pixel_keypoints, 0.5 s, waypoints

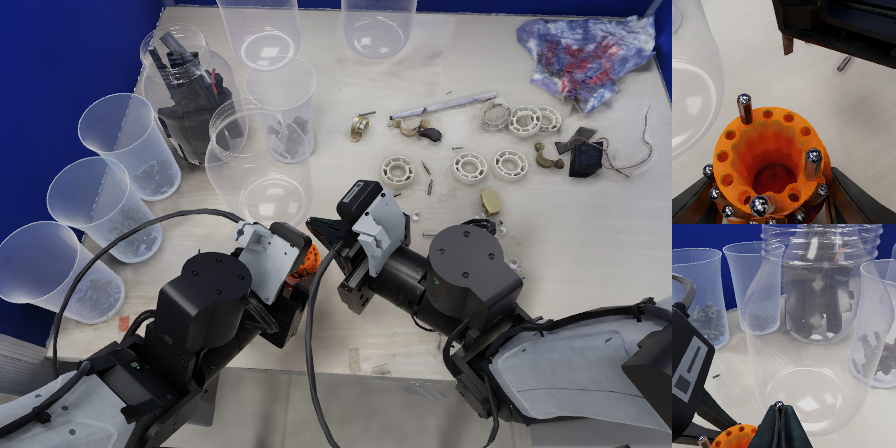R -20 5 501, -79 -44 43, 59 -72 35, 3. L -53 55 556, 45 -37 81, 84 48 -25, 53. Camera 564, -2 -44 -90

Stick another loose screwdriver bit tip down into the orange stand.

R571593519476527525487509522 L396646500479584502438547497
